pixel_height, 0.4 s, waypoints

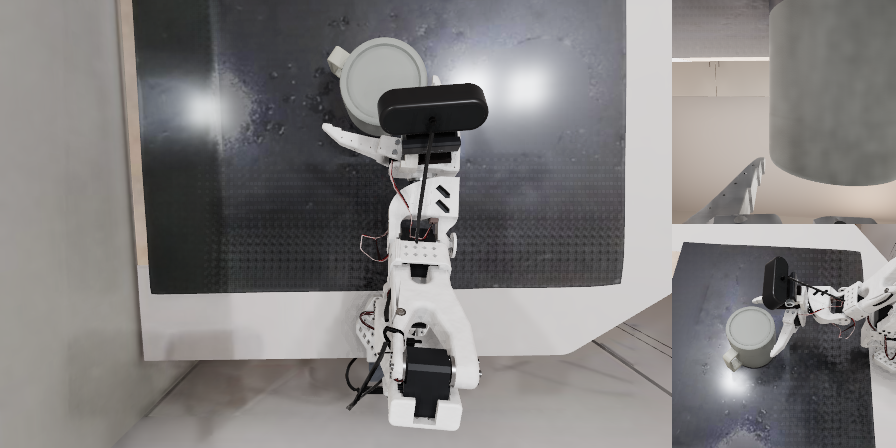R 44 455 100, 5 20 98, -100 0 5, 104. Camera 563, -8 99 -8, 100 8 0

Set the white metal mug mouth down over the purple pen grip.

R427108147484502501501
